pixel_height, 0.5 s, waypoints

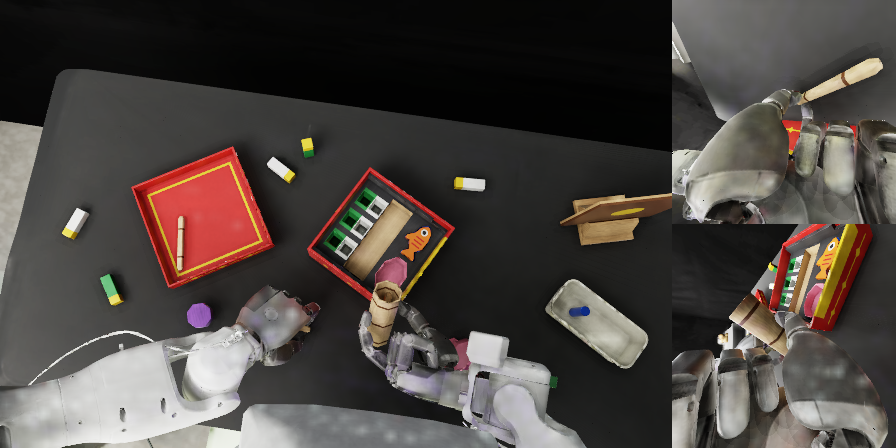R 73 879 39, -39 20 90, 90 29 33, 37, tips -51 -72 197, -49 -119 198, -26 -77 96, -8 -80 90, 10 -87 79. L -52 1008 14, 24 97 -8, 31 0 95, 8, tips -42 87 188, -42 103 189, -25 79 99, -6 81 93, 14 87 84. Camera 1030, 0 98 19, 100 0 0

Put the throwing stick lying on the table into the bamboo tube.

R386311151500500500463t500500500i500500500r500500500 L307324032498502497492t500499500i500500500
